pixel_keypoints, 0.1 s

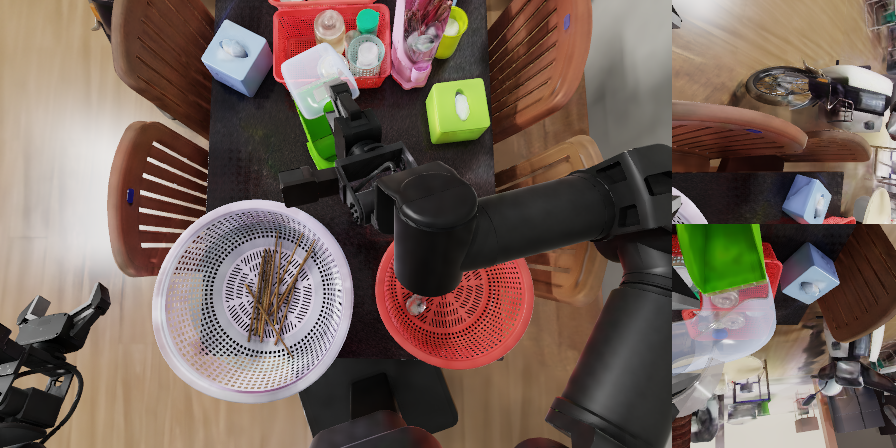R -2 -194 550, -34 -78 53, -4 -55 -84, 48. L -485 116 646, -13 -72 68, 98 -21 -4, 107. Camera 937, -5 -11 -99

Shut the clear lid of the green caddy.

R546452605514396589521341563 L214685500274582500210603500
